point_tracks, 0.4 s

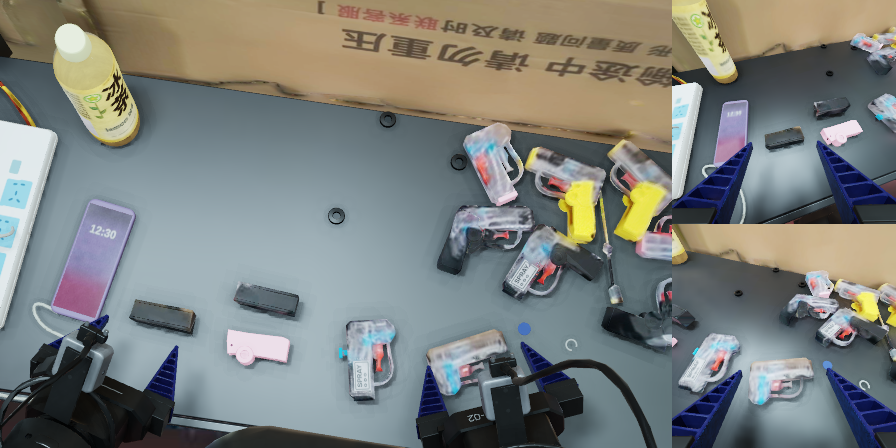R 151 146 1087, -19 -64 74, 97 -24 5, 102. L -203 117 1048, 33 -61 72, 92 39 -9, 78. Camera 1139, 0 -22 -98
0: (514.3, 453.1, 0.999)
1: (422.3, 375.8, 1.085)
2: (533.2, 347.6, 1.090)
10: (77.9, 425.5, 0.961)
11: (181.0, 357.1, 1.044)
12: (95.1, 319.0, 1.053)

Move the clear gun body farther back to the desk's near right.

0: (539.1, 455.9, 0.955)
1: (440.2, 375.1, 1.040)
2: (556.4, 345.6, 1.047)
10: (78.0, 425.5, 0.961)
11: (181.8, 357.4, 1.044)
12: (94.4, 318.6, 1.053)
